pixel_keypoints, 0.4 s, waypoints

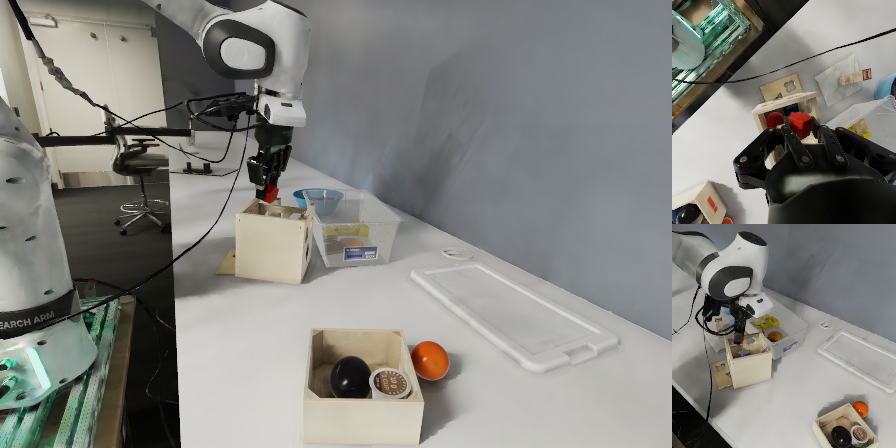R -149 -71 772, -20 84 51, 36 -42 83, 39. Camera 366, 3 -95 -32

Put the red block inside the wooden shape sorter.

R437407528428485548432480505
